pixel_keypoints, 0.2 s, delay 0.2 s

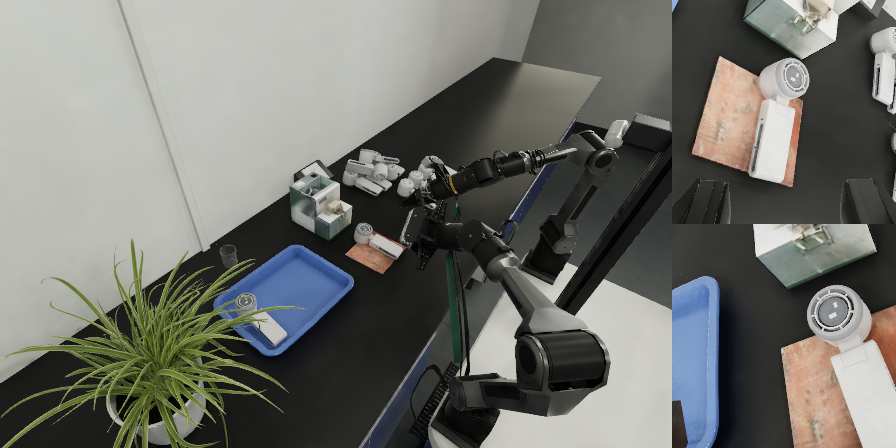R 212 -58 1050, -73 31 61, 62 -9 78, 69. L 185 23 900, -39 -3 92, 37 -92 13, 40. Camera 842, 0 -77 -64

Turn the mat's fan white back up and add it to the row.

R595462530555496538571481536 L608517518580497516573527518
